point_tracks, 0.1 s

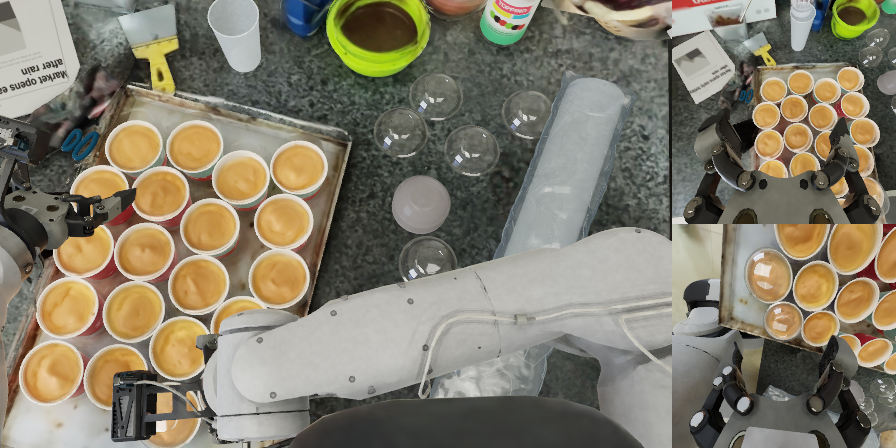R -143 201 725, -34 30 89, -8 -95 29, 110. L -308 -57 726, 21 -56 80, 96 26 -7, 121. Camera 916, 0 -29 -96
0: (237.2, 383.2, 0.618)
1: (219.9, 445.8, 0.706)
2: (217.2, 335.6, 0.744)
10: (21.1, 234.1, 0.629)
11: (137.7, 192.1, 0.721)
12: (29.8, 163.1, 0.731)

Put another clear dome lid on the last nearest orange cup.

done
